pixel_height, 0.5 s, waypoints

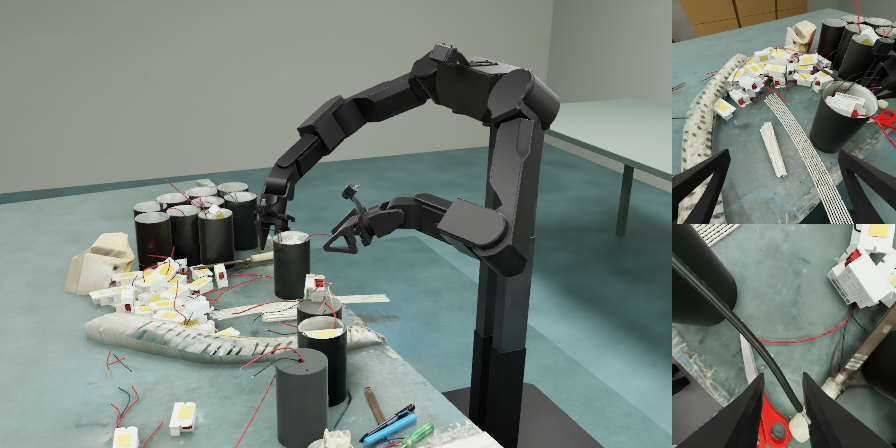R -181 791 1991, -16 89 -43, -94 -1 33, 33. L -8 665 1721, -88 44 16, 18 0 98, 98. Camera 866, 0 34 94, 100 0 0

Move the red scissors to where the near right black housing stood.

R279249067500485500501 L333239201500501500502
